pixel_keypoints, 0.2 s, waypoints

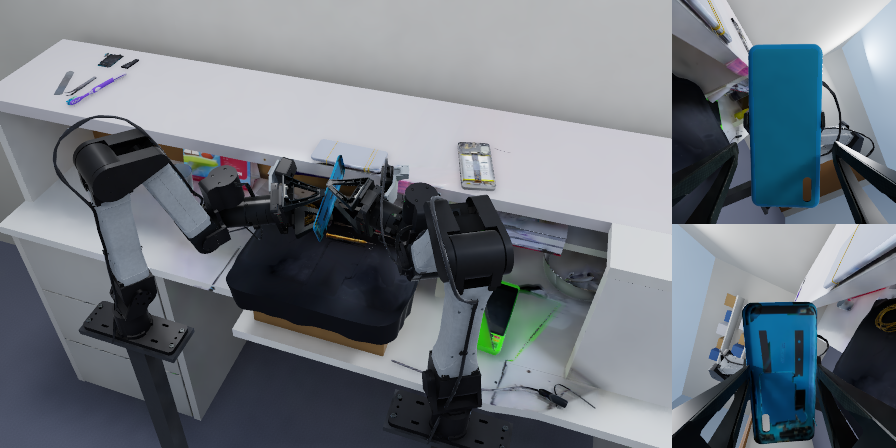R 2 -57 1219, -84 -42 34, 15 43 89, 70. L -28 -35 1214, 99 -8 -10, -13 -42 -90, 98. Camera 1144, 0 -74 -67

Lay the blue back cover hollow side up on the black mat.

R555494499499441504504469493 L424481500480451498490494502
